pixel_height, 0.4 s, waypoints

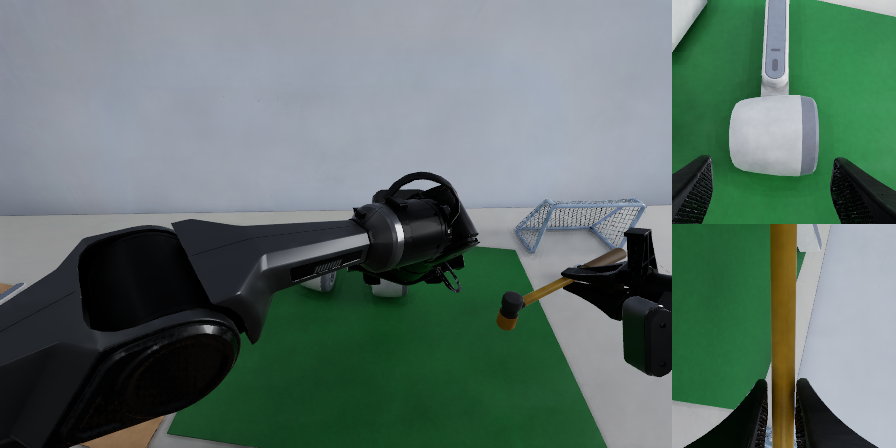R 341 337 335, -49 44 75, -24 -90 37, 13. L 102 384 396, -2 83 56, 100 0 4, 64. Camera 470, 1 59 81, 100 -2 0

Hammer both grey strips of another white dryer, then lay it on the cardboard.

R575281133500500500487 L394275065500500500510
